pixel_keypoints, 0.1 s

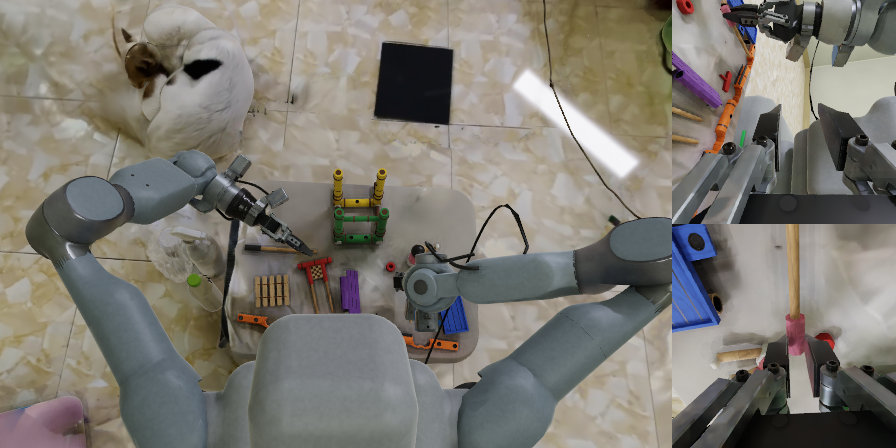R 168 129 1273, -2 5 100, -100 1 -2, 13. L -59 59 1149, 82 57 1, 9 -11 -99, 29. Camera 1285, 0 -35 -94

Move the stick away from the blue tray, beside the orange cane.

R567602486559596487550600486 L426493500473541497472543503
